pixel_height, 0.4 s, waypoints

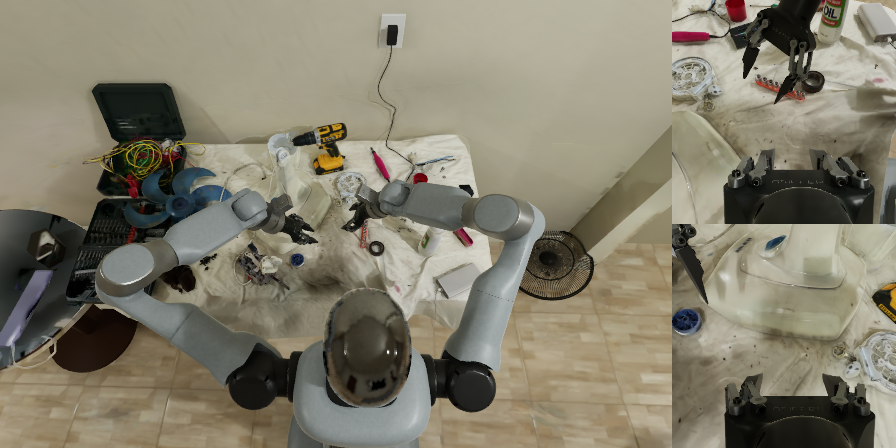R 14 1186 726, -47 83 30, 38 -12 92, 72. L -91 1143 636, 54 82 18, 32 -1 -95, 42. Camera 1273, -2 86 51, 100 2 0

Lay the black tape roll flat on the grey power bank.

R381242061477468466500 L314236131500500500499
